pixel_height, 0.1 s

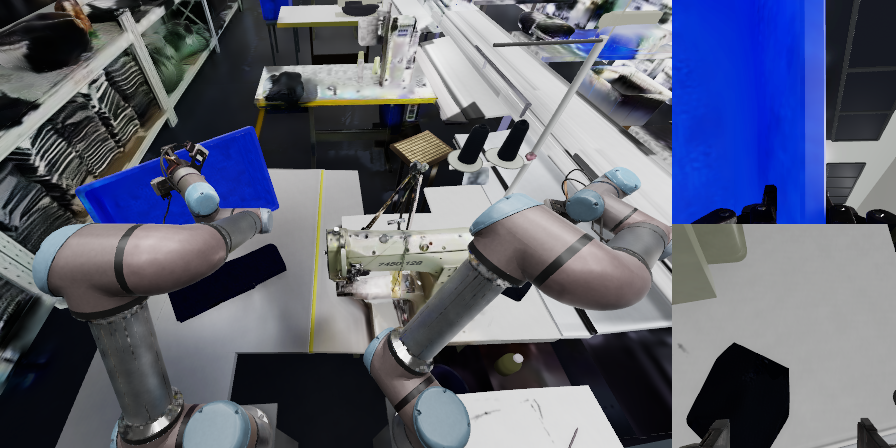R 671 812 620, -20 97 15, 16 -12 98, 88. L -548 579 778, -63 10 77, -3 -99 10, 29. Camera 1158, -1 77 64, 100 1 0

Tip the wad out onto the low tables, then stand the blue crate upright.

R533236345500500500499 L166154584496499496471
